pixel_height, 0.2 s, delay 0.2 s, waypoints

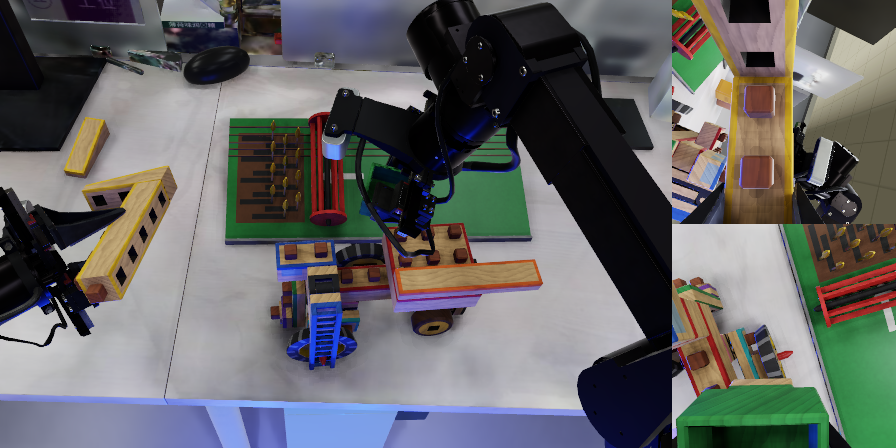R 76 498 387, -36 92 13, 24 -4 97, 52. L -198 505 340, 77 4 63, -23 -91 34, 31. Camera 701, 4 82 57, 100 -4 0

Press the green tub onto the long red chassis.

R372227198499471496459 L121230195500500500469
